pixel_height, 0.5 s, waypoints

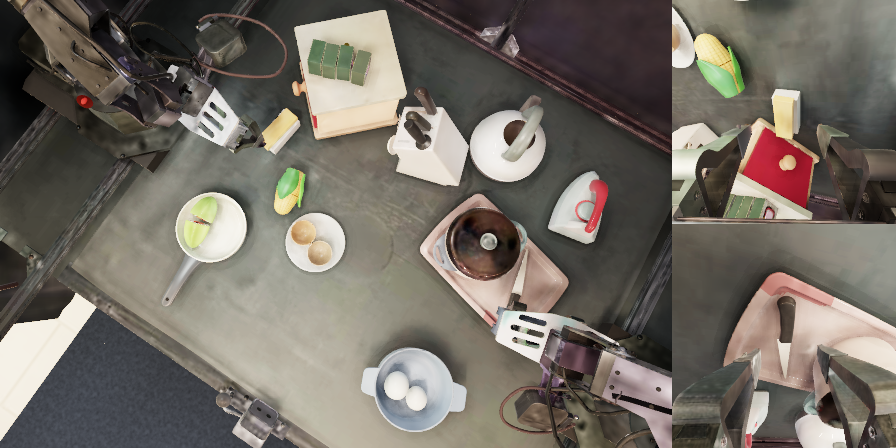R 285 662 -29, 4 98 21, -96 -2 27, 45. L -146 635 261, 46 88 12, -70 27 66, 62. Camera 726, 0 99 17, 100 0 0

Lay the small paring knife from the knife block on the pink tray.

R533325091499500499512 L243127091
